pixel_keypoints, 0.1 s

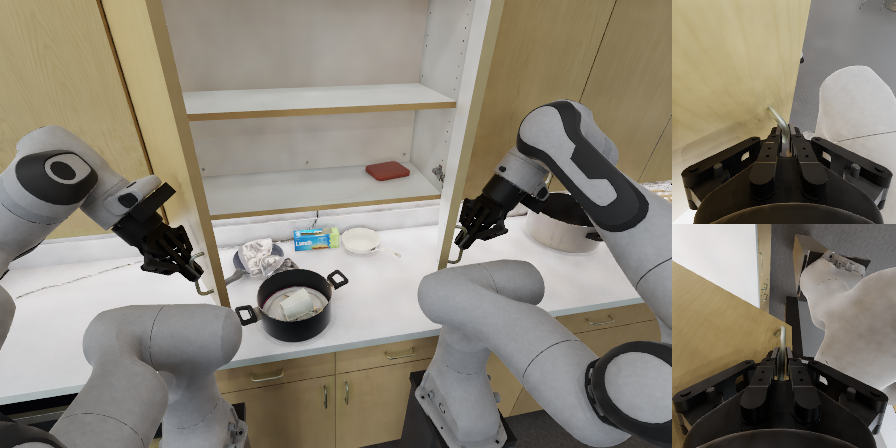R 289 36 779, -50 79 35, 30 54 -79, 9. L -286 93 684, 60 71 37, -9 52 -85, 8. Camera 889, 0 -85 -53

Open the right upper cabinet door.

R664453507629517497634524506 L308504501355571507359562497
